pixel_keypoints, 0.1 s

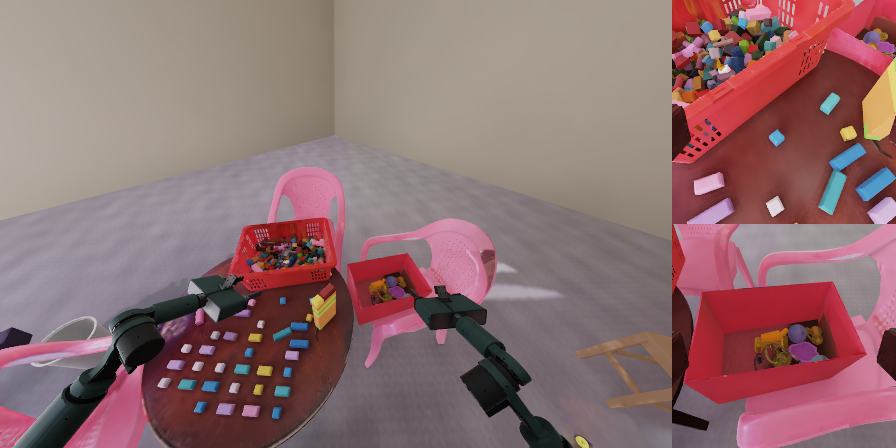R 300 223 619, -8 -14 99, 100 -6 8, 86. L -291 207 627, 45 3 89, 83 36 -43, 86. Base. Head 0 40. Camera 853, 0 -76 -64

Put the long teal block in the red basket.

R615634500 L376609500 B509504493
